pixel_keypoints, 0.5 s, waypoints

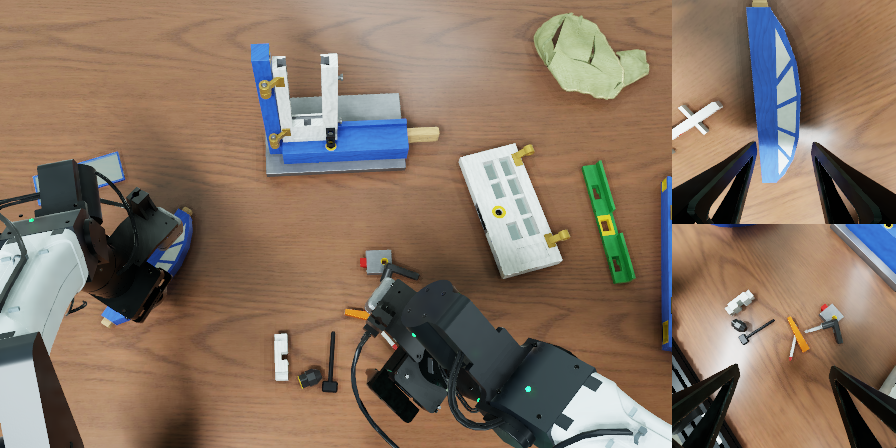R 74 138 804, -41 -1 91, 62 -73 27, 91. L -250 78 887, 10 23 97, 85 49 -21, 55. Camera 901, 0 -34 -94

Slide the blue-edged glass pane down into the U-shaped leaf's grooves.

R623709500 L252552464321596471270548470
